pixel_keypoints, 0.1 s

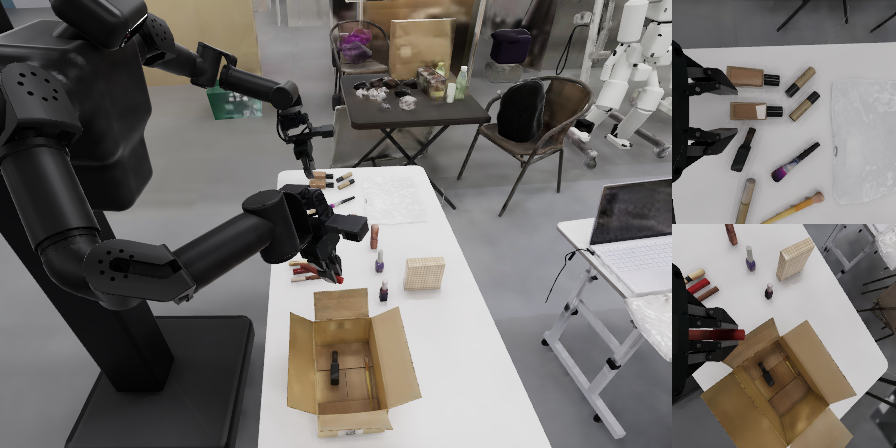R -8 114 885, 29 78 55, -49 62 -61, 16. L -94 -196 1463, 24 75 61, -5 64 -77, 47. Camera 860, 0 -77 -64

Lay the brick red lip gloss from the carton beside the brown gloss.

R479507532497559528494569538 L466380500474430497476414503
